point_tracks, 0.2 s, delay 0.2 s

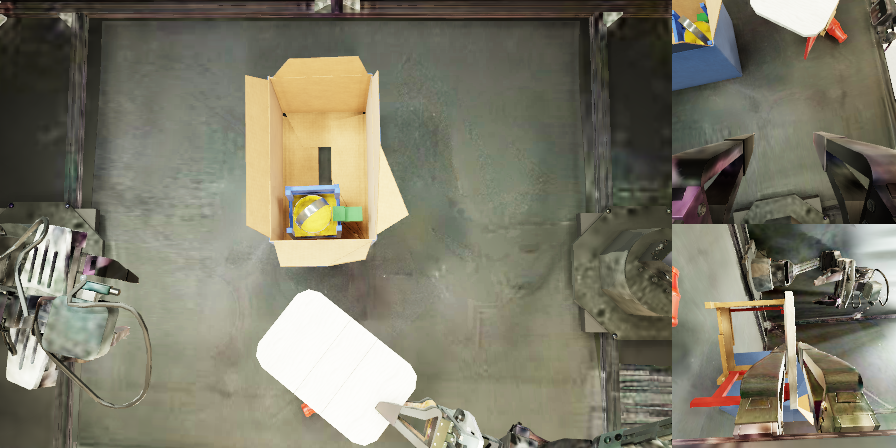R 61 233 663, -95 -31 6, -2 -13 -99, 7. L -237 90 586, 47 16 86, -18 98 -9, 49. Camera 848, -1 -10 -99
0: (475.3, 439.1, 0.657)
1: (383.2, 405.4, 0.677)
2: (384.8, 410.0, 0.650)
10: (16.9, 300.4, 0.482)
11: (117.5, 335.3, 0.583)
12: (130.9, 274.1, 0.589)

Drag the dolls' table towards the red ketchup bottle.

0: (502.9, 440.9, 0.679)
1: (417.0, 398.9, 0.696)
2: (419.1, 402.4, 0.676)
10: (17.0, 300.5, 0.482)
11: (117.4, 335.9, 0.583)
12: (131.1, 273.6, 0.589)
